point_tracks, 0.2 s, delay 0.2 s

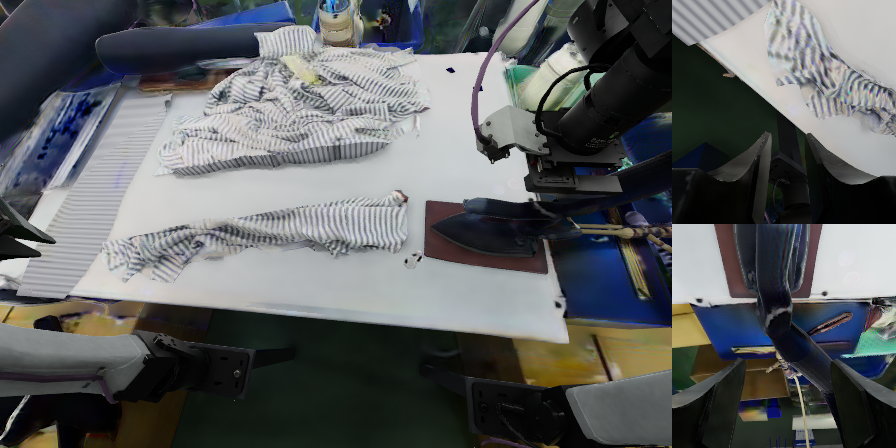R 335 -71 400, 8 36 93, 9 -93 36, 71. L -520 35 463, 1 22 98, 70 -70 15, 28. Camera 566, -7 -41 -91
0: (636.7, 118.0, 0.289)
1: (566.0, 203.8, 0.384)
2: (553.6, 151.4, 0.416)
10: (-65.4, 230.6, 0.346)
11: (48.4, 234.4, 0.467)
12: (24.6, 253.8, 0.460)

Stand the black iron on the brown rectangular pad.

0: (639.9, 116.9, 0.285)
1: (568.7, 205.5, 0.378)
2: (555.3, 153.3, 0.412)
10: (-65.6, 230.7, 0.346)
11: (48.5, 234.3, 0.467)
12: (24.4, 254.0, 0.460)
